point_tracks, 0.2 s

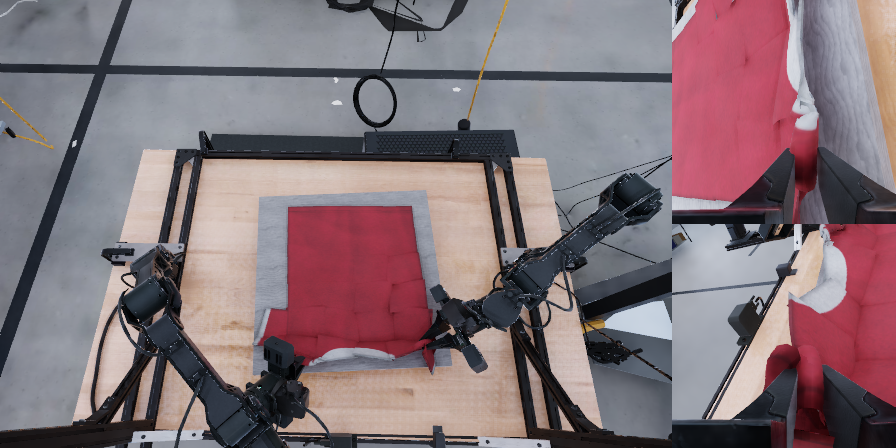R 192 253 861, -83 52 22, -27 -71 65, 12. L -77 295 861, 53 -25 81, -5 95 32, 12. Camera 1038, 0 -40 -92
0: (477.2, 316.5, 0.836)
1: (429.5, 349.8, 0.851)
2: (423.3, 336.4, 0.872)
10: (261.4, 396.3, 0.764)
11: (299.8, 369.1, 0.867)
12: (300.1, 356.6, 0.856)

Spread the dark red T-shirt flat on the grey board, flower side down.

0: (478.0, 321.9, 0.838)
1: (429.0, 351.8, 0.861)
2: (425.2, 343.2, 0.873)
10: (262.1, 400.3, 0.767)
11: (300.2, 368.9, 0.867)
12: (300.3, 361.3, 0.860)
